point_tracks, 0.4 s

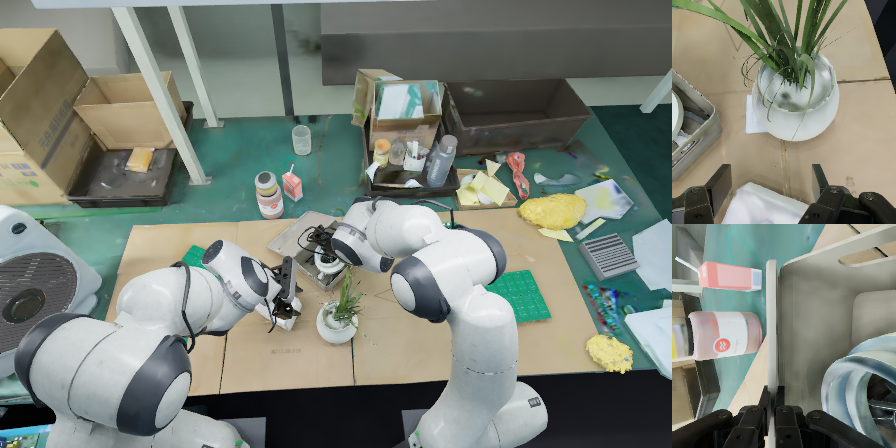R -75 48 1310, -61 -14 78, 43 77 47, 7. L -112 233 1142, 50 49 71, -2 83 -56, 70. Camera 1210, 0 -56 -83
0: (335.3, 244.4, 1.216)
1: (312.3, 235.1, 1.304)
2: (315.9, 241.0, 1.317)
10: (273.5, 287.2, 1.056)
11: (297.1, 316.9, 1.116)
12: (299.5, 288.5, 1.167)

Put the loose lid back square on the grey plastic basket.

0: (338.8, 244.2, 1.197)
1: (315.2, 234.8, 1.285)
2: (317.9, 239.4, 1.294)
10: (273.5, 287.2, 1.056)
11: (297.1, 317.0, 1.116)
12: (299.6, 288.4, 1.167)
